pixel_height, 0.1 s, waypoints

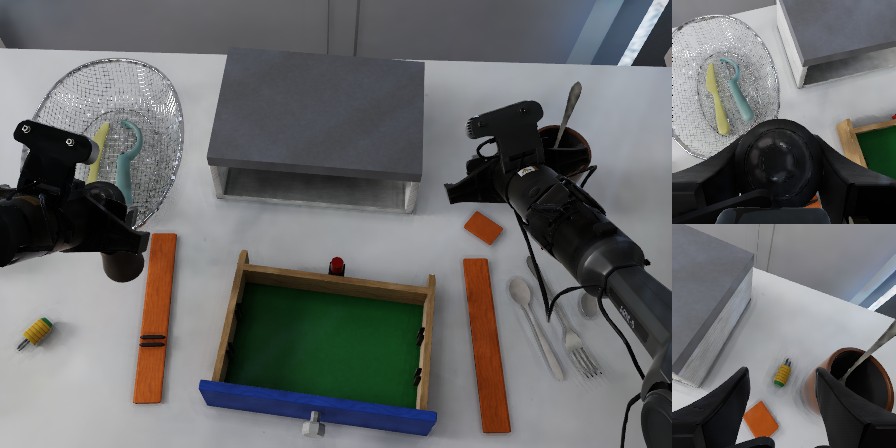R 226 720 498, -2 65 76, 95 -22 21, 54. L -234 667 385, 22 77 59, 94 -1 -34, 50. Camera 861, 2 87 48, 100 -3 0

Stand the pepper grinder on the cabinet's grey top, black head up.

R513170136487512501501 L142164224501500500460
